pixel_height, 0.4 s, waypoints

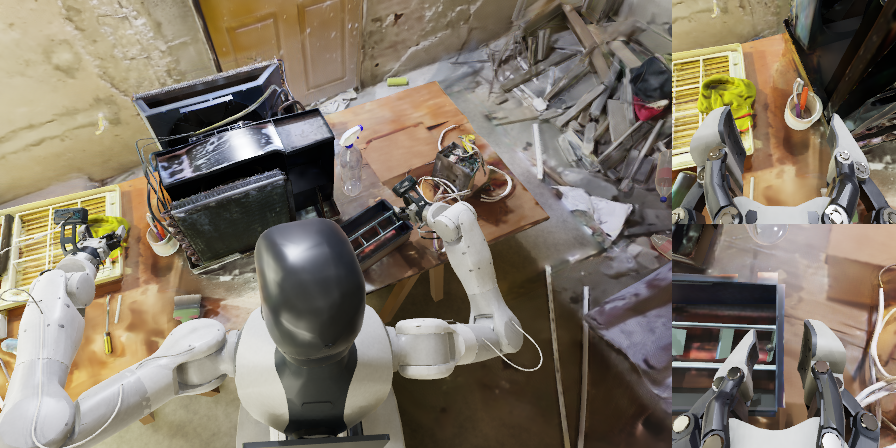R 199 1106 684, -49 63 60, 77 -1 63, 36. L -613 931 504, -9 47 88, 99 -1 11, 78. Camera 1226, -1 87 49, 100 1 0

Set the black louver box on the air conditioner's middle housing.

R398213075499501499495 L108230295500500500501
